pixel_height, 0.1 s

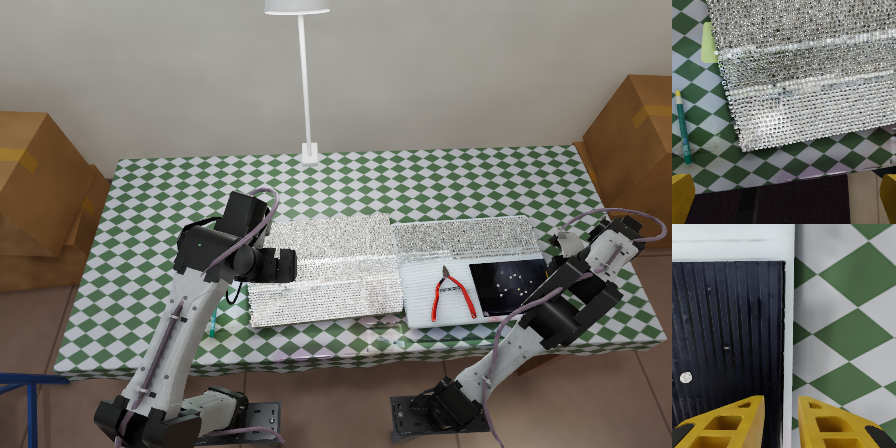R 563 927 417, -3 99 13, 100 2 9, 16. L -145 725 348, 11 93 34, 99 -10 -4, 94. Camera 981, 0 85 53, 100 0 0

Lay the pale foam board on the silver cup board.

R569270096508500493501 L274272239495493498500
